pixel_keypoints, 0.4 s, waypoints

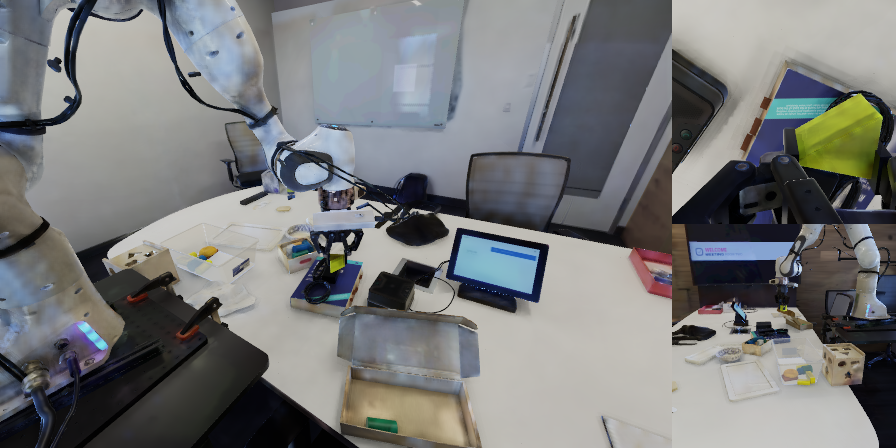R 4 99 734, 3 89 45, -100 6 -7, 41. Camera 633, -2 -89 -46

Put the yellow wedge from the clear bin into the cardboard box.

R538530238540602256531601265
